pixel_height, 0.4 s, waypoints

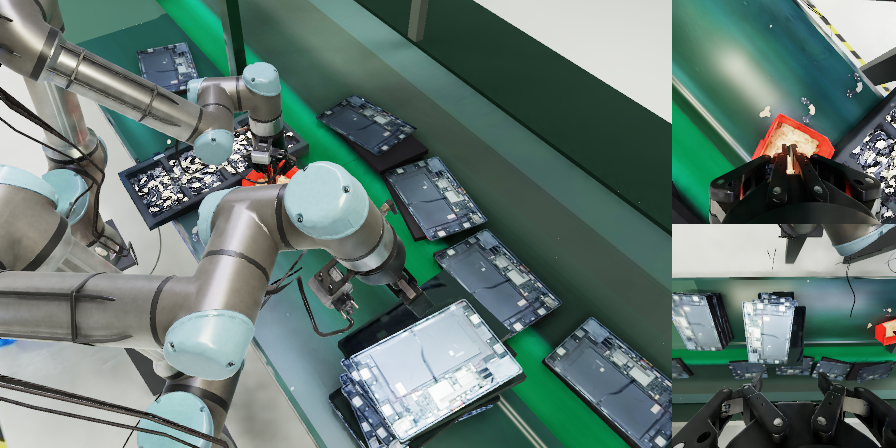R 104 688 455, 37 89 26, -56 -1 83, 87. L -150 1012 974, 0 100 0, -99 0 14, 9. Camera 1096, 1 77 63, 100 -1 0

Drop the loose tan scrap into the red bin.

L274175079500502500491
